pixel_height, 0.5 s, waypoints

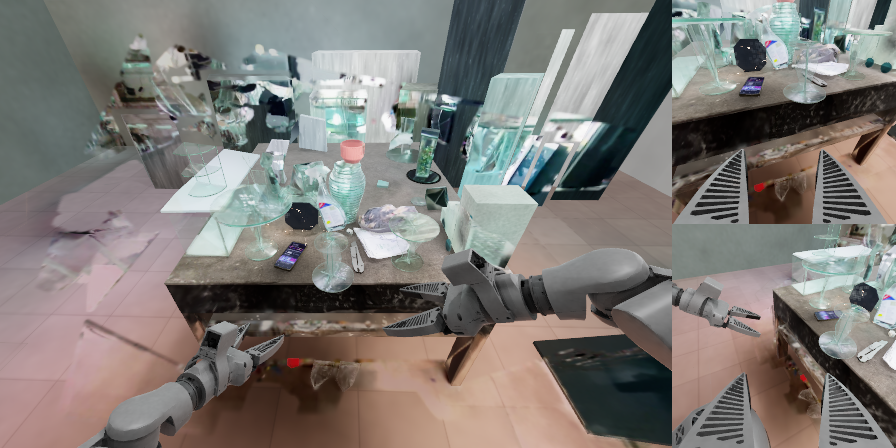R 128 484 356, -67 64 37, 48 0 88, 98. L -195 649 405, 29 53 80, 94 0 -34, 92. Base. Camera 725, 0 59 81, 100 1 0

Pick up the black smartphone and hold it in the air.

R399310241500500500502 L263334076500500500501 B524502500
